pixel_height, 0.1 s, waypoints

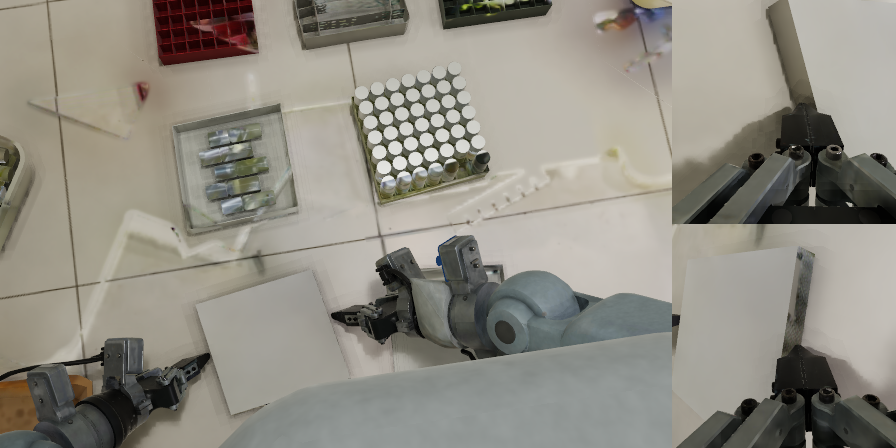R 1 1193 127, -71 70 7, 65 61 45, 0. L -169 1192 73, 55 70 46, 79 -61 -1, 0. Camera 1208, 0 98 20, 100 0 0

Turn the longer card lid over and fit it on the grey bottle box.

R332319020498499501500 L209357020497500498500
